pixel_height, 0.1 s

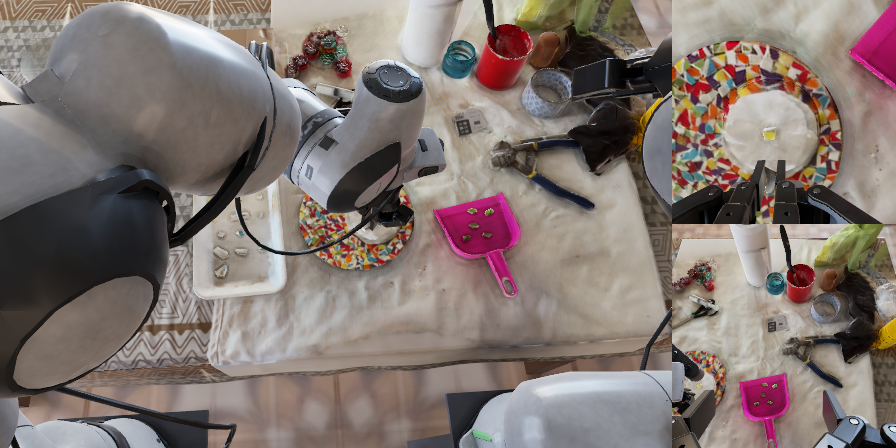R 320 463 373, -5 87 48, 100 1 7, 88. L 76 805 368, 2 100 -3, 84 -3 -55, 13. Camera 863, 2 91 41, 100 -2 0

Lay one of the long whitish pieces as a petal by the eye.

L372216052503498502487
